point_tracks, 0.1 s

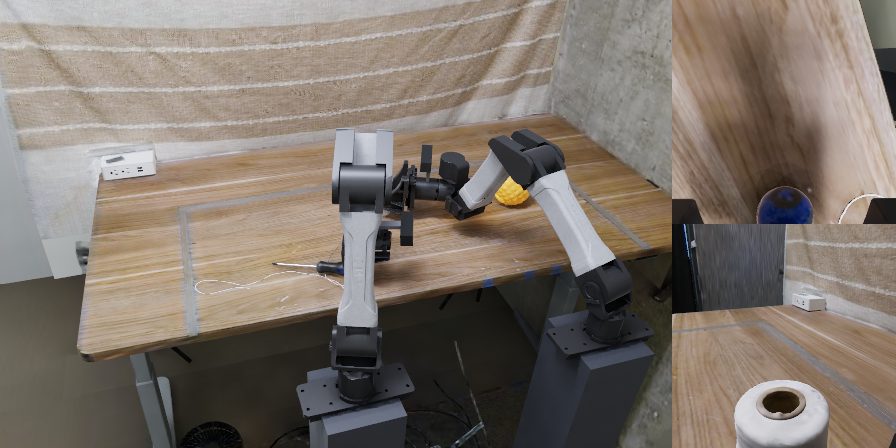R 108 -60 1496, -99 -9 13, 15 -57 81, 47. L 28 99 1297, 8 83 55, -12 56 -82, 30. Camera 832, 0 -82 -57
0: (426.5, 204.1, 1.480)
1: (377.4, 207.4, 1.469)
2: (379.9, 193.2, 1.523)
10: (344.5, 223.8, 1.231)
11: (347.5, 276.3, 1.277)
12: (349.9, 262.2, 1.318)

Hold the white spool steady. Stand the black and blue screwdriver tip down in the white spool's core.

0: (426.6, 204.7, 1.481)
1: (377.6, 207.5, 1.472)
2: (379.8, 194.7, 1.521)
10: (345.4, 207.6, 1.208)
11: (349.7, 256.4, 1.269)
12: (350.3, 250.6, 1.285)
